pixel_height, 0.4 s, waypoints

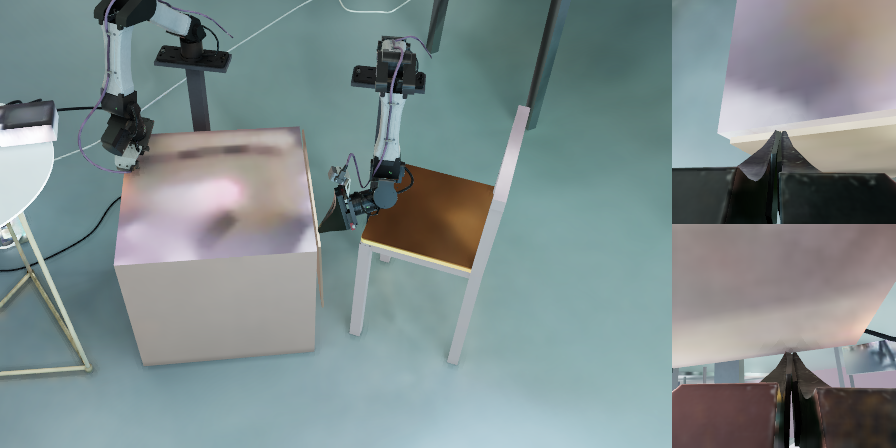R -497 1338 1582, -4 91 42, -99 -9 11, 0. L 14 1334 1237, -95 25 -18, -10 31 95, 0. Camera 1802, 3 73 68, 100 -4 0

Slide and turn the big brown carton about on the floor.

R146134465501501500500 L322226468
